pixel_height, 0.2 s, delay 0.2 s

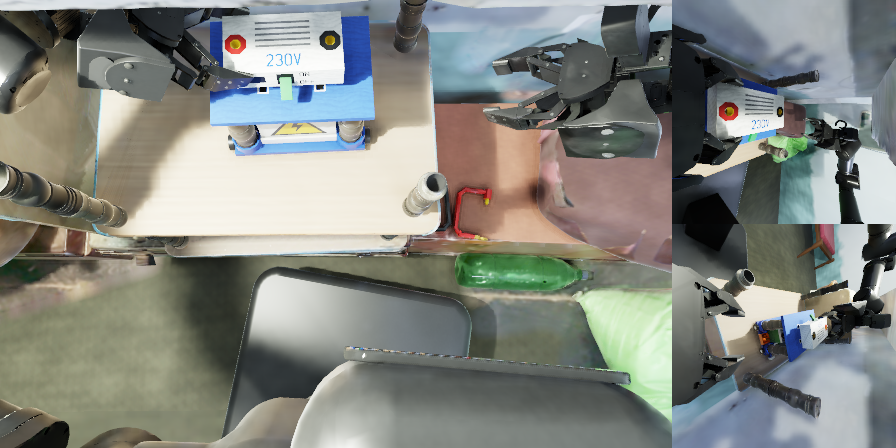R 213 536 263, -79 58 20, 25 0 97, 60. L -114 512 310, 86 51 5, 6 -1 -100, 80. Camera 730, 0 99 16, 100 0 0

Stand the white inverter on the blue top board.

R496091194500500500501 L250046222500502500486
